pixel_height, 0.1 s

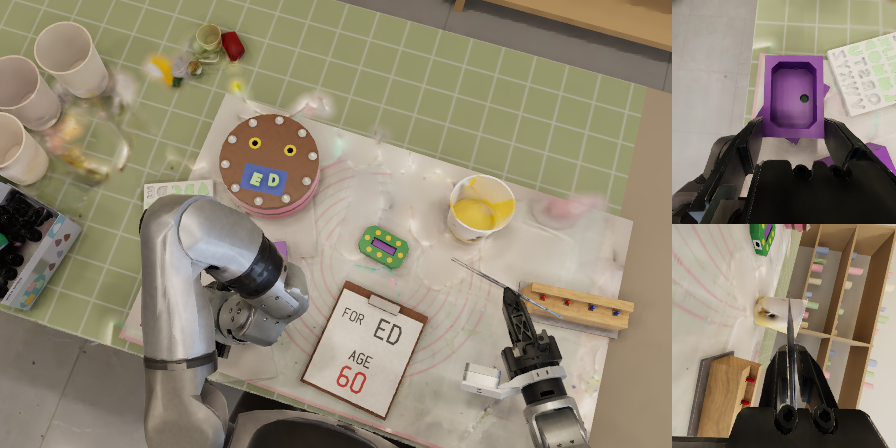R 216 833 125, -21 19 96, -22 -97 15, 8. L -179 886 106, -54 83 13, 25 2 97, 60. Camera 924, 0 97 25, 100 0 0

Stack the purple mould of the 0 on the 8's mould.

R509297091500500500492 L198318038499501502459
